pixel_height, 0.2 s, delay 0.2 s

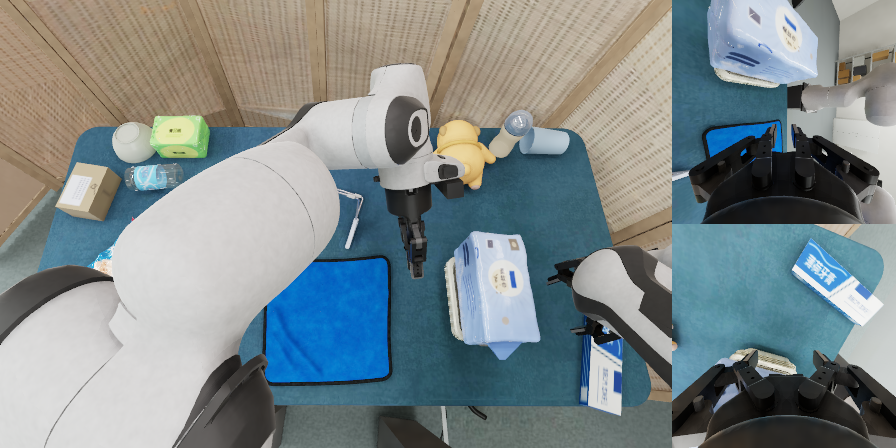R 433 698 99, -11 99 -2, 30 1 -95, 85. L 142 636 163, 16 67 -72, 0 -73 -68, 25. Camera 849, 0 94 35, 100 0 0

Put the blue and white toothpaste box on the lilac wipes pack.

R581321124502467497501 L385262232500501499557
